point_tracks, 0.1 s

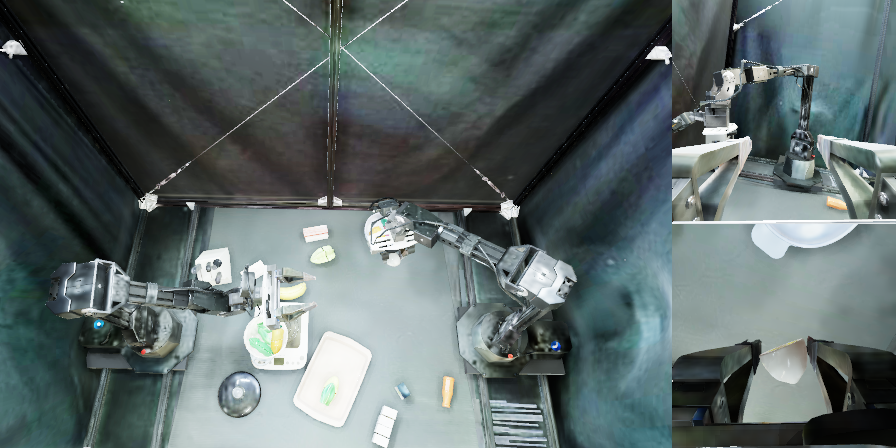R 158 96 1154, -2 52 85, 97 -20 14, 36. L -57 155 963, 97 -18 -16, 6 83 -55, 60. Camera 1217, 3 -43 -90
0: (399.2, 237.1, 1.052)
1: (383.0, 260.6, 1.150)
2: (402.2, 256.4, 1.158)
10: (263.0, 298.6, 0.983)
11: (312.1, 307.1, 0.941)
12: (311.2, 275.4, 0.985)

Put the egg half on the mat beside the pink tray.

0: (401.6, 251.2, 1.040)
1: (389.0, 275.4, 1.137)
2: (405.7, 270.2, 1.144)
10: (263.0, 298.6, 0.982)
11: (312.1, 307.1, 0.941)
12: (311.2, 275.4, 0.985)
